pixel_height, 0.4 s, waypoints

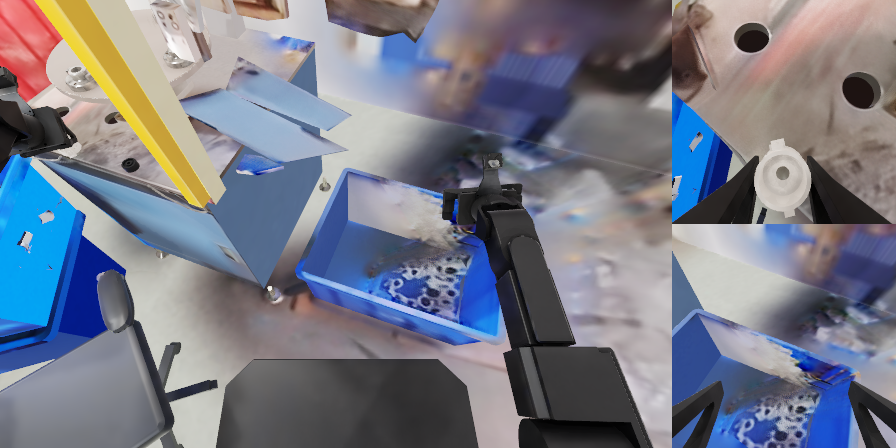R 291 527 384, 7 55 83, 99 -12 0, 99. L -559 438 451, -20 79 58, 94 -1 34, 37. Base. Camera 1093, 0 87 50, 100 0 0

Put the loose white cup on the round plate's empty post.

L055132679496506501481
